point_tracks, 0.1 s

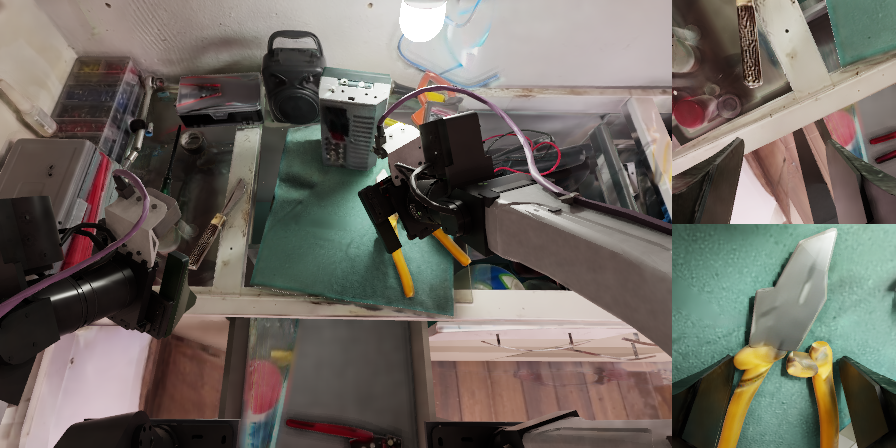R 108 -9 605, -31 -9 95, 84 -50 22, 86. L -223 83 493, 30 -15 94, 89 41 -22, 66. Camera 568, 0 -41 -91
0: (445.2, 225.1, 0.491)
1: (375.9, 234.7, 0.593)
2: (427.4, 202.4, 0.617)
10: (83.3, 322.7, 0.380)
11: (194.5, 301.0, 0.483)
12: (143.5, 272.3, 0.502)

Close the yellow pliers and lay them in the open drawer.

0: (445.6, 226.7, 0.492)
1: (376.2, 237.2, 0.594)
2: (427.8, 204.8, 0.618)
10: (82.6, 304.3, 0.393)
11: (189.5, 280.9, 0.498)
12: (137.7, 256.0, 0.513)
